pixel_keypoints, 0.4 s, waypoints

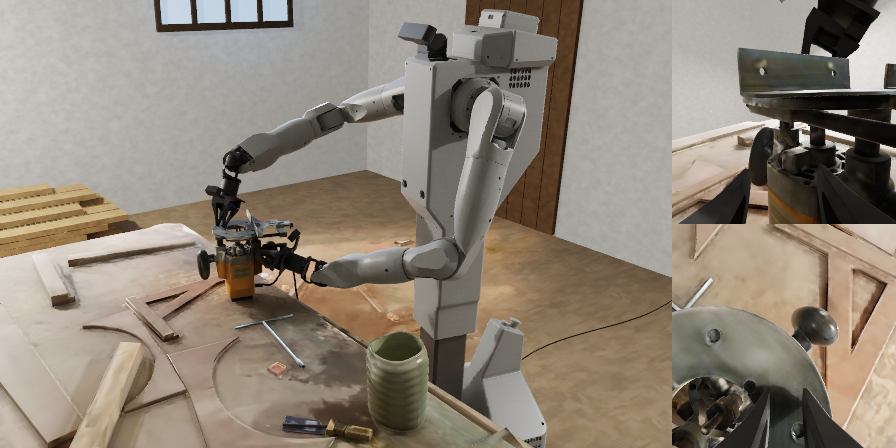R -377 -2 2115, -21 97 -14, -91 -14 39, 21. L -236 84 2069, -92 -35 16, 28 -32 90, 41. Camera 990, 0 -94 -34

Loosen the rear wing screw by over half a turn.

R396450501390503503383501501 L453554510422530508415542504
